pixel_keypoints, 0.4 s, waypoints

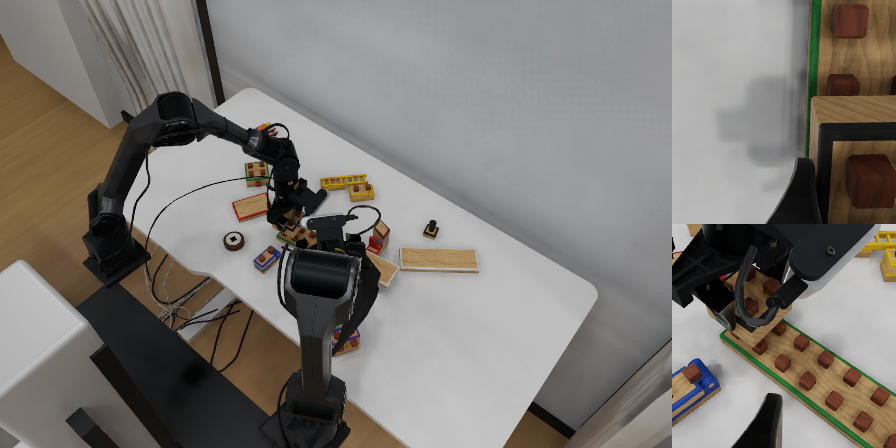R -20 36 1241, -12 -28 95, 99 -11 9, 85. L -116 -13 1422, -1 61 79, -51 68 -53, 63. Camera 1182, 0 -61 -79

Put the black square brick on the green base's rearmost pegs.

R497552500466529500515521500 L453449502452504510461487494
